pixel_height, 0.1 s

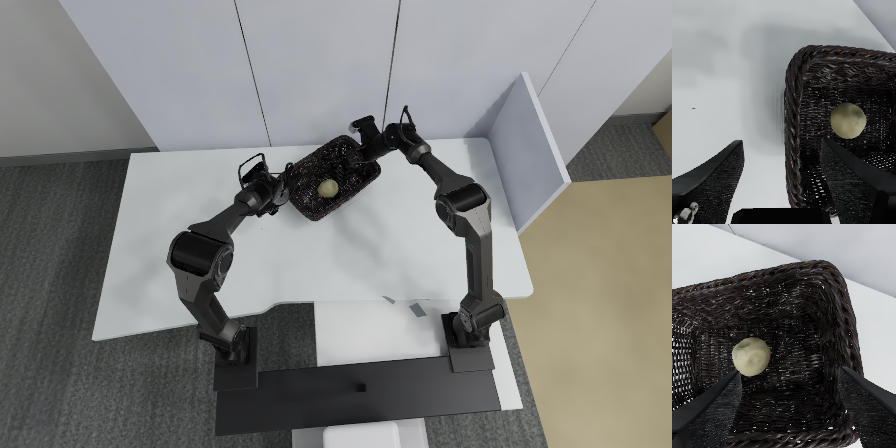R 57 923 702, -43 84 32, 80 20 56, 78. L -159 928 565, 4 91 42, 74 -31 60, 61. Camera 1072, -1 89 46, 100 1 0

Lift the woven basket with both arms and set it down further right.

R376155135501494512501 L286195147500500501499
